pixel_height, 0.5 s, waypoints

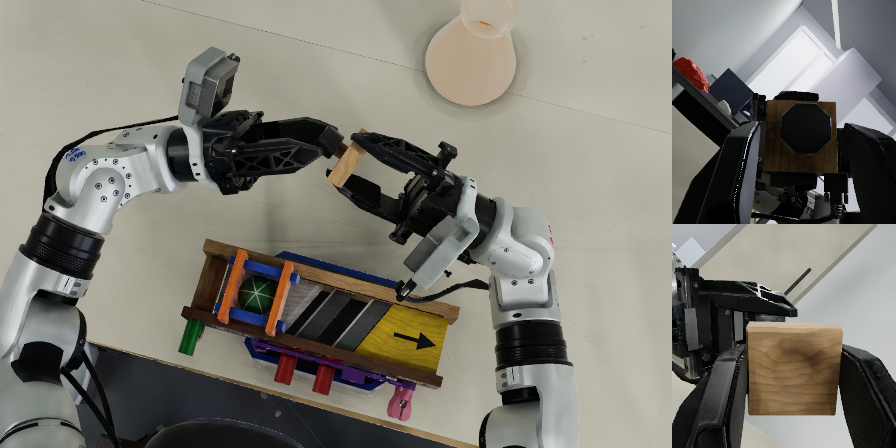R 13 671 231, -87 -37 34, 49 -71 50, 38. L -15 673 247, 93 -37 -6, -31 -68 -67, 38. Camera 918, 0 97 25, 100 0 0

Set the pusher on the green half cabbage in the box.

R351160246500500500462 L329142249500500499462
